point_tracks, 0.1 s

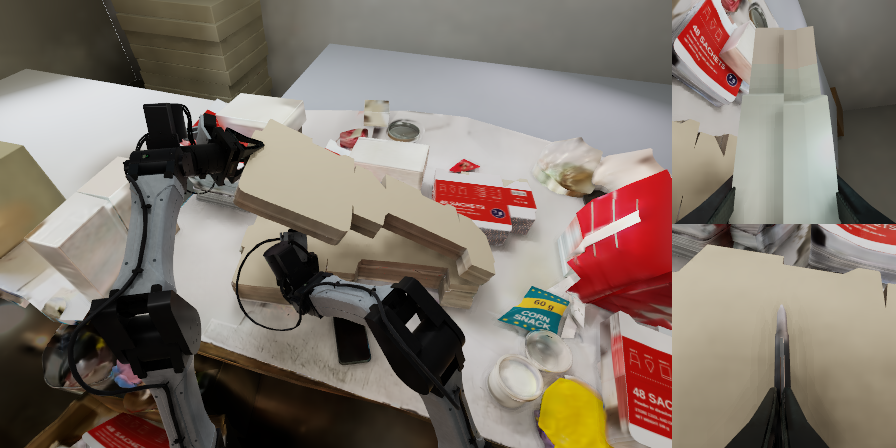R -101 86 872, -12 -28 95, 99 -11 10, 5. L -174 -151 719, 66 -25 71, 45 -62 -64, 45. Camera 817, 0 -68 -73
0: (297.6, 277.3, 0.757)
1: (292.0, 257.9, 0.871)
2: (301.6, 256.7, 0.873)
10: (201.0, 160.0, 0.634)
11: (258.7, 141.5, 0.698)
12: (249.7, 164.3, 0.739)

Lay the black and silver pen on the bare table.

0: (297.1, 276.8, 0.756)
1: (292.5, 257.2, 0.870)
2: (300.3, 256.2, 0.872)
10: (200.5, 157.5, 0.632)
11: (255.3, 146.5, 0.709)
12: (252.4, 153.9, 0.723)
